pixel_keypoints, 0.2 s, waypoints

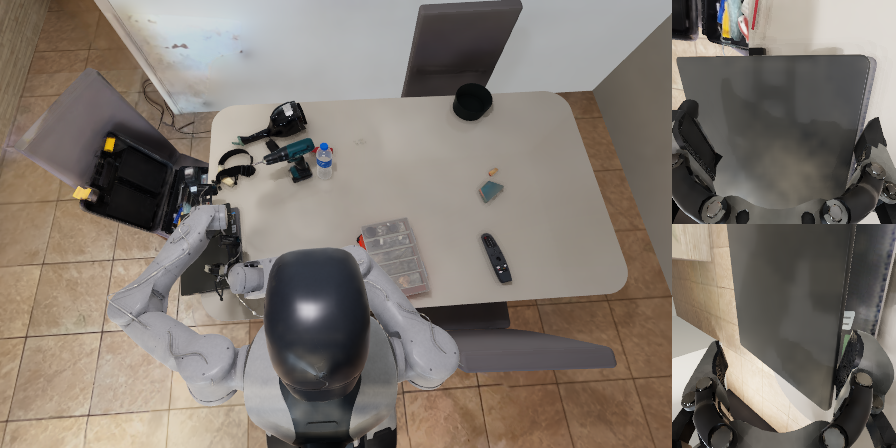R -404 153 1169, -62 -6 78, 78 7 63, 101. L -453 -25 1256, -27 -3 96, 96 -7 27, 121. Camera 1241, -1 -32 -95

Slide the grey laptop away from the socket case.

R409569495379561491404561487 L377486475396484477359488477
